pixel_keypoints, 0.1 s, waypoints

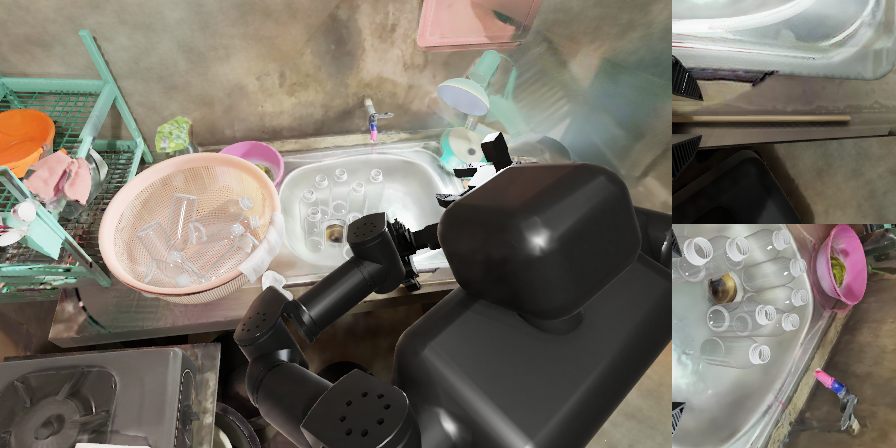R 258 -94 1066, -68 -6 73, 58 -65 49, 94. L 193 141 1074, 41 50 77, 10 81 -58, 25. Camera 972, 2 -58 -81

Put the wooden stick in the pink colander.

L562558506578598508576578503
